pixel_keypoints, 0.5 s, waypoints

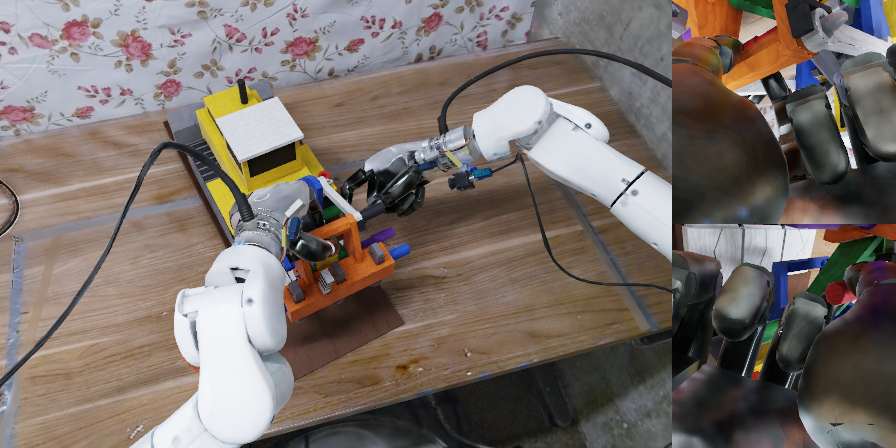R 24 -8 864, -77 61 -16, 39 27 -88, 12, tips 54 -143 239, 54 -165 238, 48 -134 149, 70 -130 139, 78 -143 115. L -14 13 769, 43 28 86, -47 -74 48, 18, tips -23 143 236, -24 169 236, -7 147 143, 14 148 139, 24 161 123. Camera 893, 0 -56 -83

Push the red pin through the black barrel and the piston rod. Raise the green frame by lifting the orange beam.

R575421500513489494518494506r500500500 L444470496486502492493519503m500500500
